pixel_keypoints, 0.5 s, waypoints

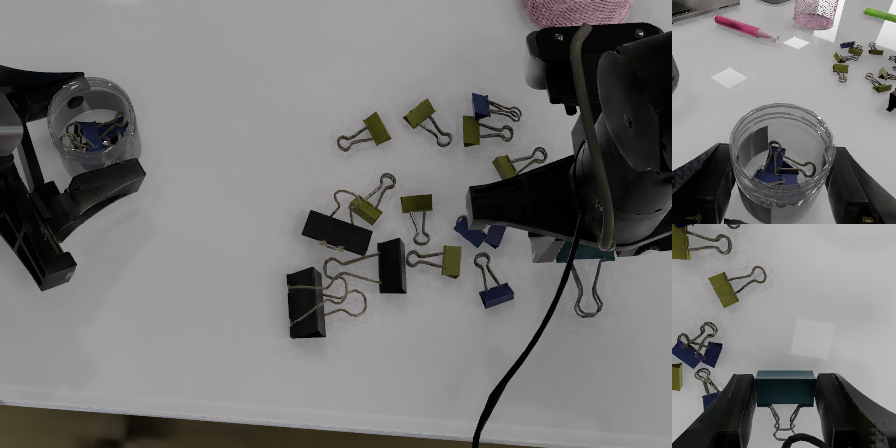R 151 8 877, -4 33 94, 100 -6 7, 35. L -149 -54 888, 76 -29 57, 52 80 -28, 50. Camera 853, 5 -33 -94

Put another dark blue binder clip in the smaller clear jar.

R796419510697534508804525509 L109452501284432501236310499
